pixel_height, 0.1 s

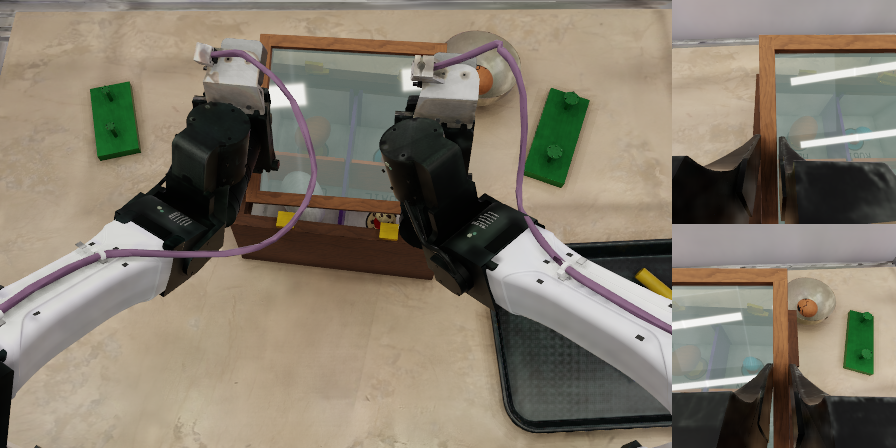R 114 669 412, 14 31 94, 99 -7 -12, 15. L -97 682 438, 15 32 94, 99 -5 -15, 15. Camera 855, 0 92 40, 100 0 0

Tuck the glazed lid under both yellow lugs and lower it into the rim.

R439137169499501506485 L263119166499499505485
